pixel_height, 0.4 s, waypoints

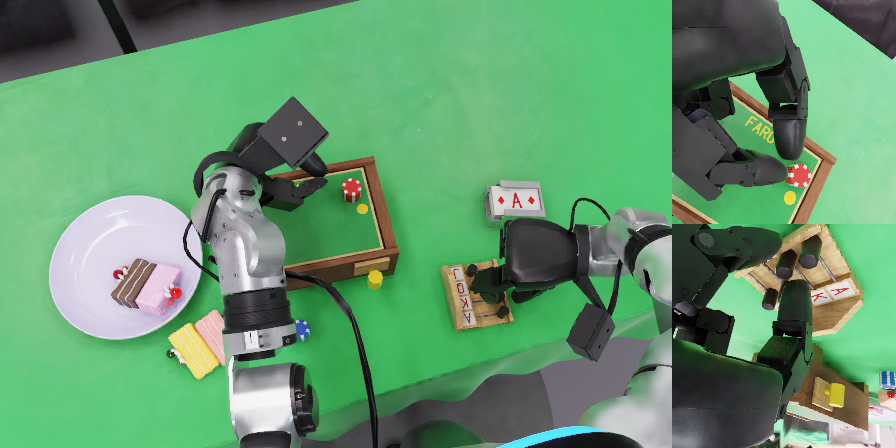R 220 743 223, -18 98 -1, -98 -18 -8, 22, tips 15 66 131, 14 96 125, -32 41 64. L -21 603 318, 75 66 -2, 10 -15 -98, 6, tips 7 -79 119, 7 -92 127, -39 -44 57. Camera 771, 0 92 40, 100 0 0

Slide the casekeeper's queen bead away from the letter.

R501289038515503504516t500497501i500502501 L318181167500500500497t500500500i500499500
